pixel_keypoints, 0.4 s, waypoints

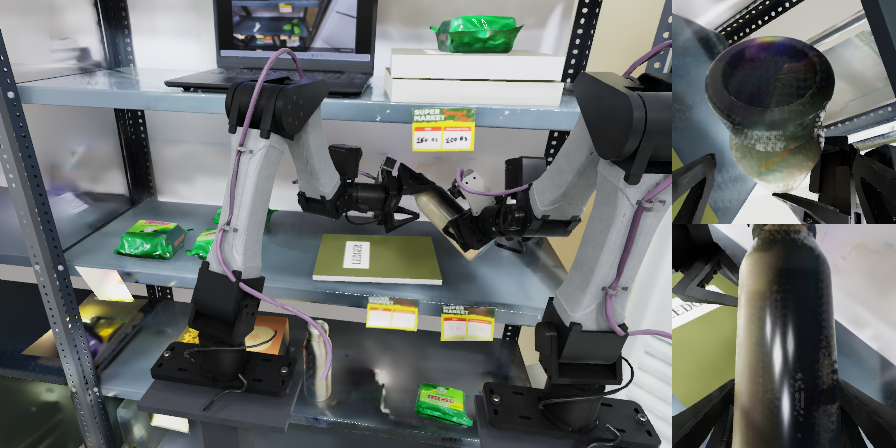R 246 -2 879, -35 3 94, 82 -48 32, 58. L 175 -47 908, 98 5 21, 19 -61 -76, 90. Camera 498, 2 -91 -42

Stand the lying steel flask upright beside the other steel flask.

R665496500616505507630492493 L542459510606437514587489513
